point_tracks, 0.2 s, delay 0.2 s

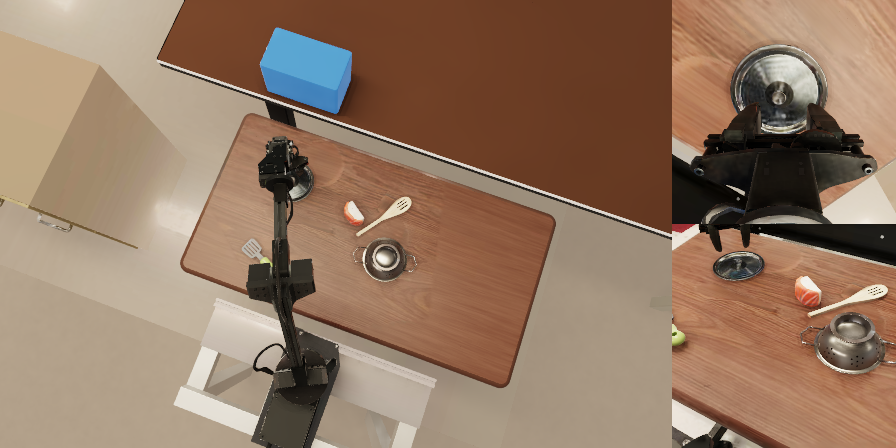R -106 -110 1069, 0 17 99, -94 35 -6, 38. Camera 1076, 0 -20 -98
0: (281.1, 156.8, 0.950)
1: (299.8, 169.1, 1.070)
2: (274.8, 178.2, 1.067)

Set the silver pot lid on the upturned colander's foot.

0: (284.3, 156.3, 0.952)
1: (303.0, 169.4, 1.071)
2: (277.6, 178.1, 1.068)
